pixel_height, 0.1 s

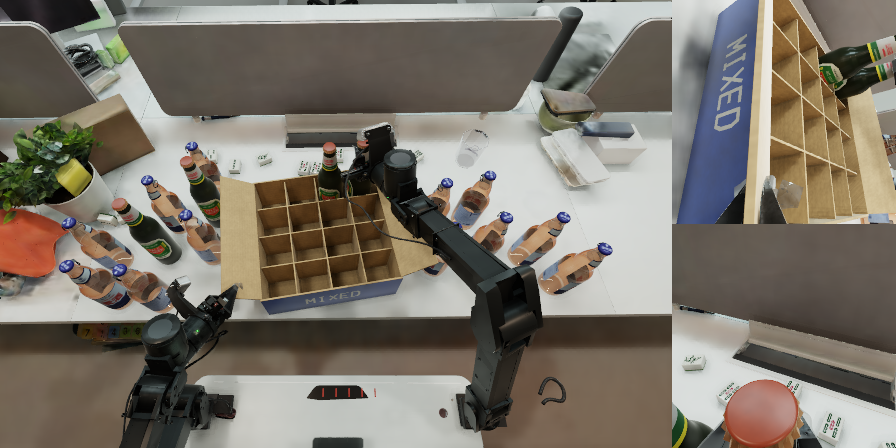R 63 651 566, -38 25 89, 92 0 39, 29. L -227 740 243, 40 37 84, 56 -82 10, 4. Camera 896, 0 87 48, 100 0 0

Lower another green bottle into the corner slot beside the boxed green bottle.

R362151237498500499519 L233291156500500500496
